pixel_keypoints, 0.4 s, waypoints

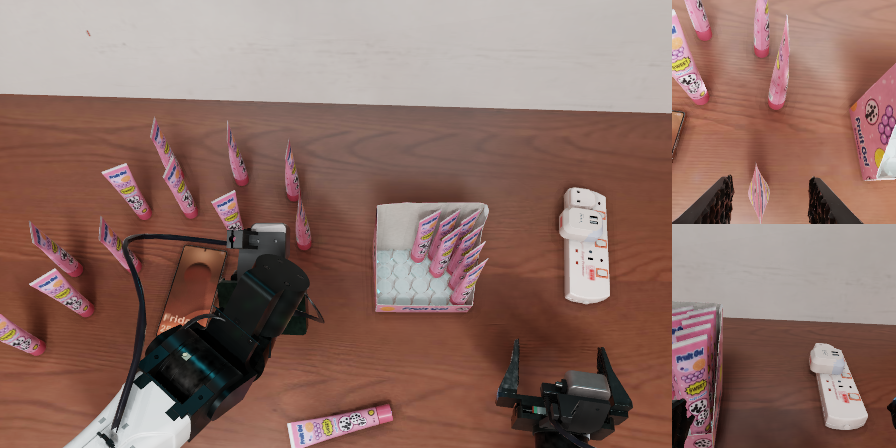R 272 161 680, 16 -86 49, 98 7 -20, 96. L -78 68 721, 12 -34 93, 99 2 -12, 33. Camera 878, 0 -44 -90

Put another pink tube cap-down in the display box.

L429651575460600575419599566
